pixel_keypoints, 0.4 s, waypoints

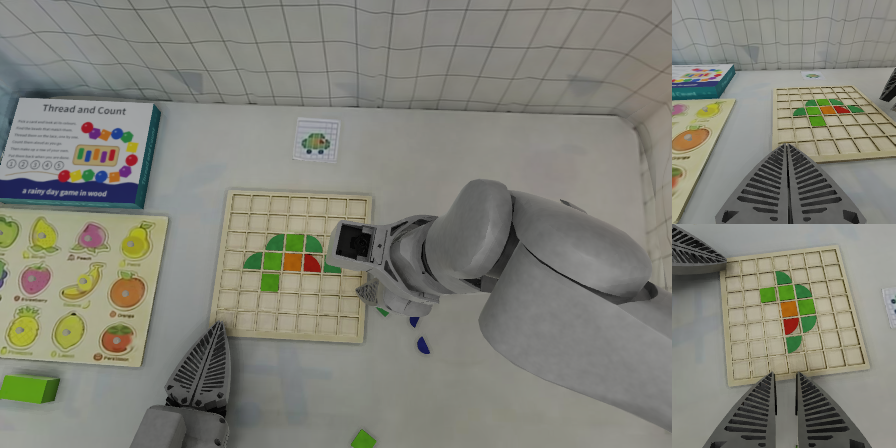R 44 75 644, -23 20 95, 20 -95 24, 26. L -164 151 650, 13 -71 69, 99 14 -5, 0. Camera 683, -2 -24 -97

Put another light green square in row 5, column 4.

R639565499590601500599549501 L353789500390663500377660500
